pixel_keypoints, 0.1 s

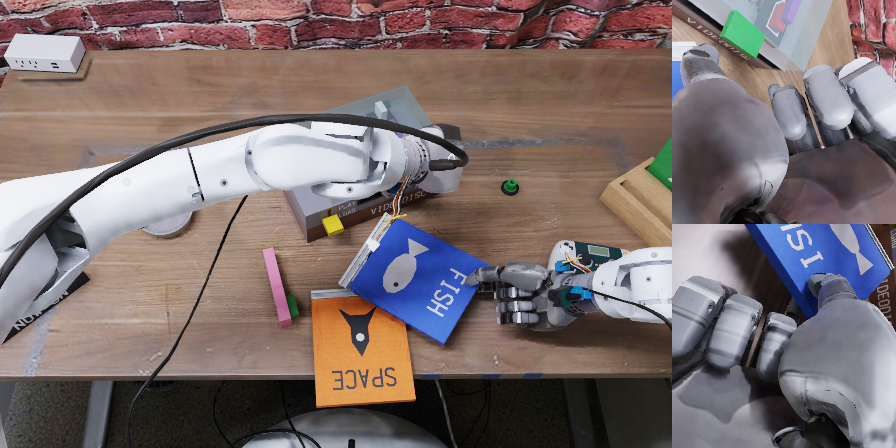R 209 92 910, -96 6 26, -25 -54 -80, 8, tips -54 -155 230, -53 -171 230, -28 -144 134, -8 -148 132, 10 -153 129. L 109 -71 883, -31 -16 94, 90 -36 23, 61, tips -75 131 220, -75 204 220, -32 146 134, -10 144 129, 6 152 117. Camera 880, 0 -53 -85

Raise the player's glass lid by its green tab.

R727516494649549488647542494t500501500i500500500m500500500r500500500 L610440500596415501547444499t500500500i500500500r500500500
